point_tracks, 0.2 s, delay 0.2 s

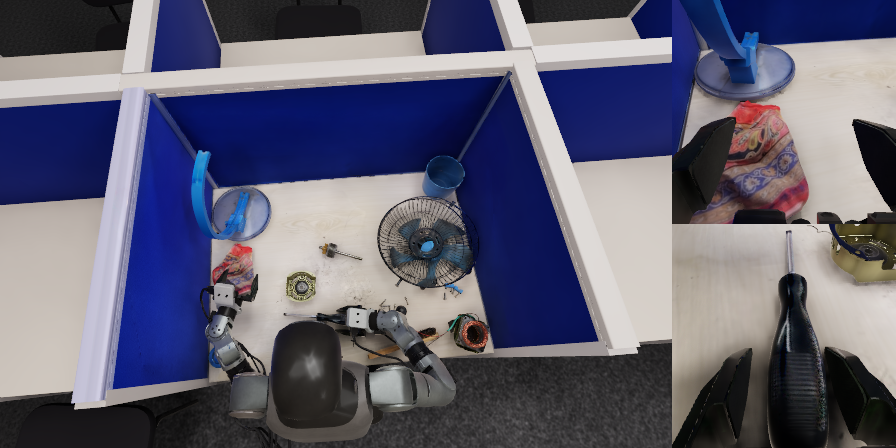R 11 282 1061, -86 11 50, 9 -93 36, 50. L -266 145 1020, 18 -78 60, 98 16 -10, 82. Camera 1101, 0 -35 -94
0: (377.1, 321.2, 1.000)
1: (338.6, 332.8, 1.048)
2: (340.6, 308.3, 1.073)
10: (226.0, 315.0, 0.948)
11: (259.0, 278.5, 1.015)
12: (224.4, 272.3, 1.025)

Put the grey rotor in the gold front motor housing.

0: (377.6, 313.7, 0.960)
1: (337.9, 327.0, 1.010)
2: (340.6, 299.0, 1.038)
10: (226.0, 315.0, 0.948)
11: (259.1, 278.5, 1.015)
12: (224.5, 272.3, 1.025)
